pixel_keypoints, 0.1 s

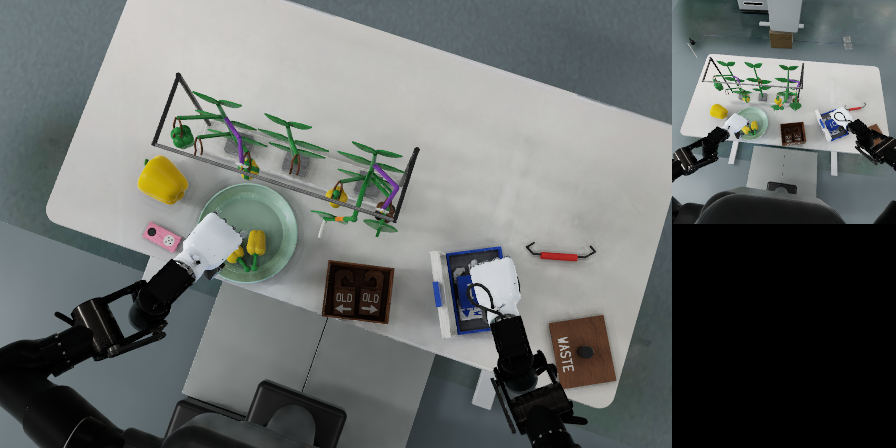R 284 129 1516, -17 14 97, -13 -98 12, 75, tips -28 102 191, -28 193 205, -38 125 157, -59 130 148, -79 136 140. L -205 56 1504, 14 23 96, 58 -81 11, 50, tips 9 107 197, 10 189 202, 23 127 151, 45 133 146, 66 138 140. Camera 1560, 0 -13 -99

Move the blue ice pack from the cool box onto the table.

R667593503647633503640566503t500500500i500499500 L376524500406520500383567500t500501500i500500500
